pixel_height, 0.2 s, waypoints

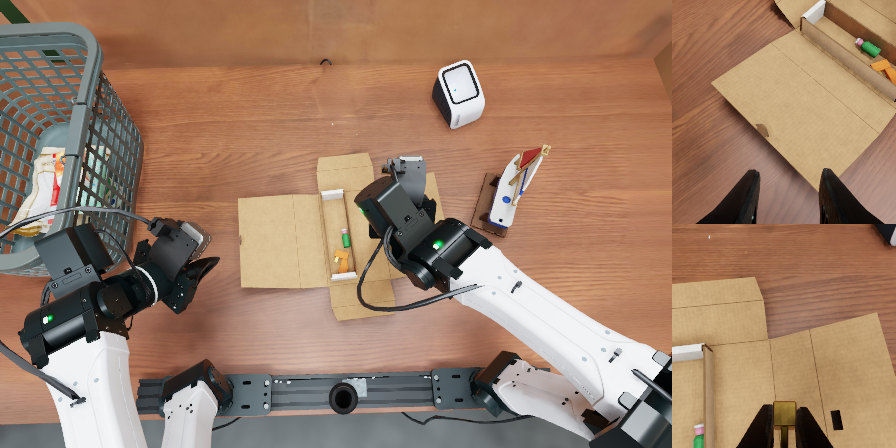R 105 633 262, 2 73 68, 100 -2 -2, 11. L -211 603 150, 44 71 55, 78 0 -62, 27. Camera 793, 0 95 33, 100 0 0

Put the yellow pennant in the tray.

R369213127497494501496 L205258190500500500501
